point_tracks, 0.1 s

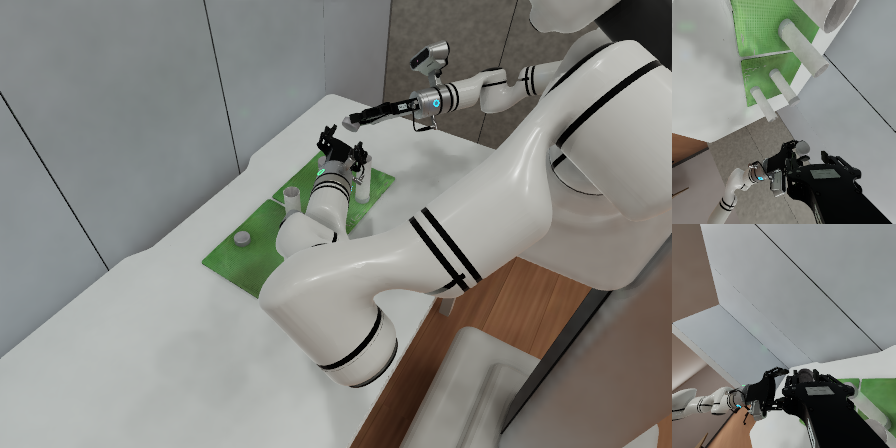R 34 -203 878, -93 28 -26, -26 1 96, 34. L 18 -156 829, 13 -57 81, -84 -50 -22, 52. Camera 747, 0 -68 -73
0: (408.0, 107.3, 0.908)
1: (357.9, 116.9, 0.852)
2: (349.6, 123.2, 0.904)
10: (337.1, 170.8, 0.732)
11: (329.1, 129.0, 0.821)
12: (361.7, 150.2, 0.837)

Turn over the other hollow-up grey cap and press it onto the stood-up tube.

0: (407.7, 107.1, 0.909)
1: (356.7, 117.1, 0.857)
2: (350.0, 122.2, 0.899)
10: (337.0, 170.7, 0.732)
11: (328.8, 128.9, 0.821)
12: (361.7, 150.2, 0.837)
